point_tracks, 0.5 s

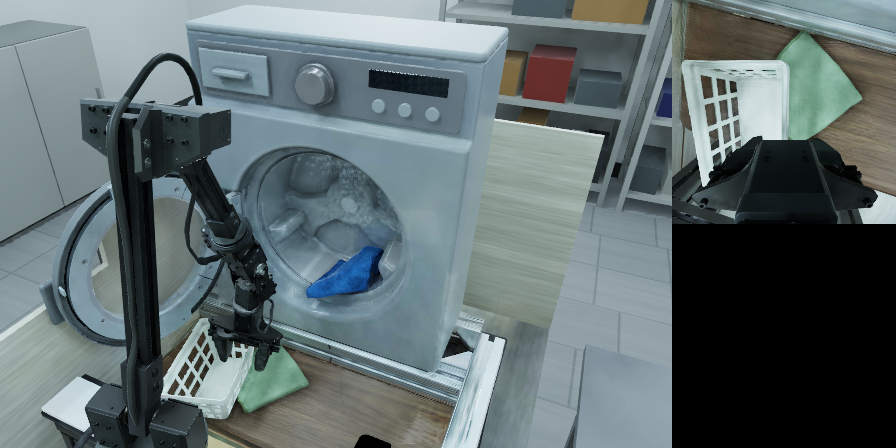R -127 180 723, -13 82 56, 97 22 -9, 42. Camera 613, 0 -85 -53
0: (246.4, 289.9, 0.657)
1: (221.1, 350.4, 0.726)
2: (264.6, 361.3, 0.721)

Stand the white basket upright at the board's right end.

0: (247.1, 297.7, 0.663)
1: (236.1, 360.9, 0.730)
2: (250.0, 364.5, 0.728)
